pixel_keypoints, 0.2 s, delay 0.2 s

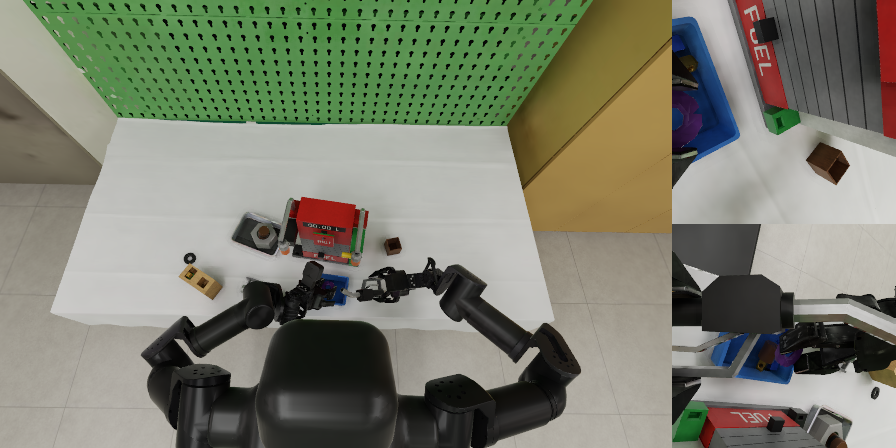R 123 208 1120, -73 24 64, -12 -97 23, 56. L -28 211 1154, 48 -12 87, 82 42 -39, 43. Camera 1249, 2 -42 -91

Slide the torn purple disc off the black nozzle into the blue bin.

R568587500538602504537586496 L479607533497595543492591527
